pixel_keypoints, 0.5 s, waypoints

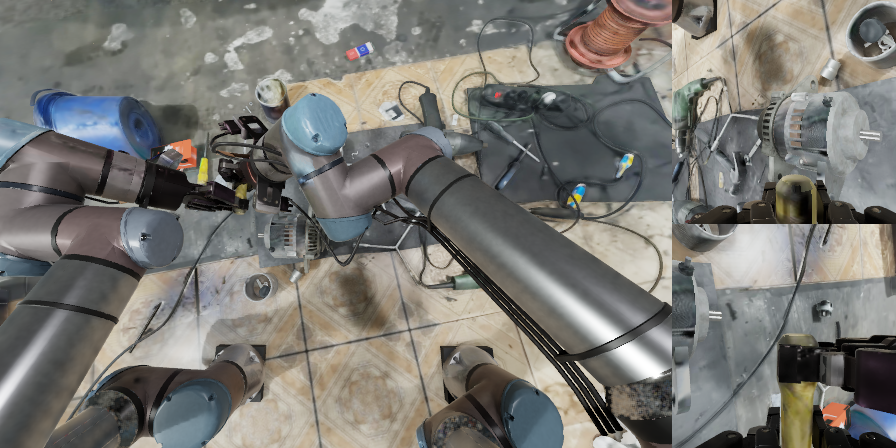R -213 -90 528, -63 11 77, -78 -15 -61, 26. L -216 -40 518, 65 18 74, -76 14 64, 31. Camera 739, -1 -23 -97

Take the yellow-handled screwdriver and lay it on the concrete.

R427418500422447514391435485 L342451500402474481406472519
